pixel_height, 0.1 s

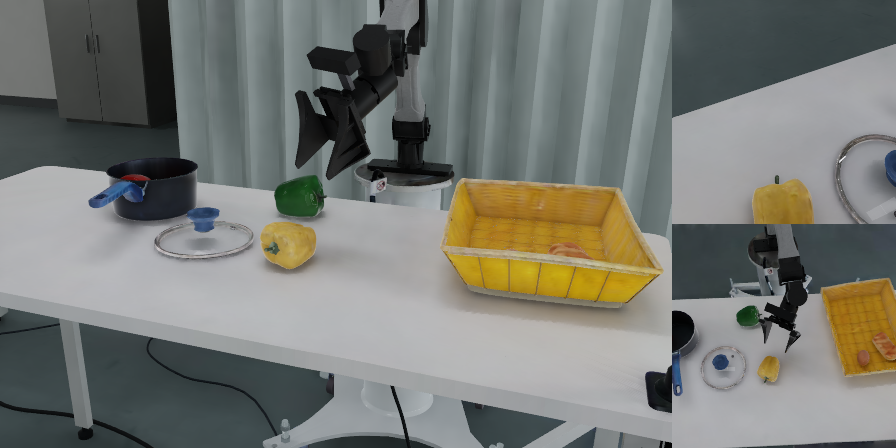R -32 291 1073, -67 49 -57, -66 -3 75, 74. Camera 441, 0 34 94, 100 0 0

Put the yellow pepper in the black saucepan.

R317181127505500499500
